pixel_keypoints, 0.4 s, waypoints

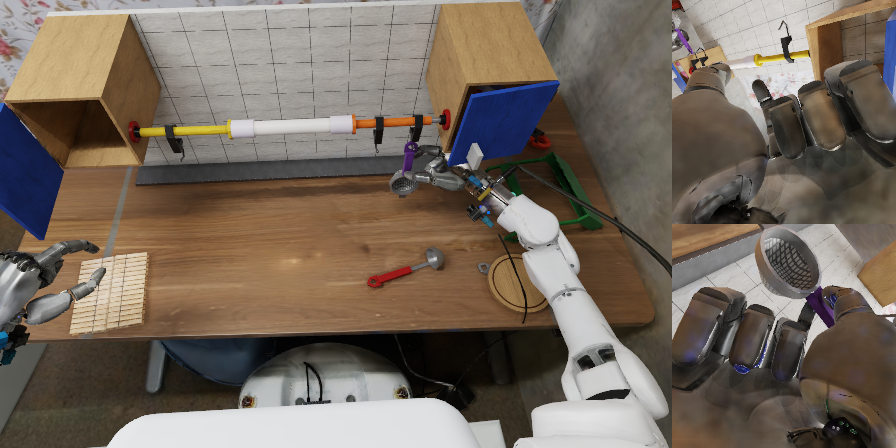R 152 -118 916, -96 14 23, -3 79 -61, 10, tips -40 -156 236, -38 -172 236, -19 -147 138, 2 -149 134, 22 -156 126. L -387 59 686, 58 -31 75, -19 -95 -25, 25, tips -71 151 225, -70 184 225, -35 155 128, -17 158 123, 1 165 116. Camera 903, 0 -52 -85

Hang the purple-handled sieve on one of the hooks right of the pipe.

R626405501569406509571432493t499501501i499498501r500500500 L167601487248527486261577491t499497501i499503501r500500500
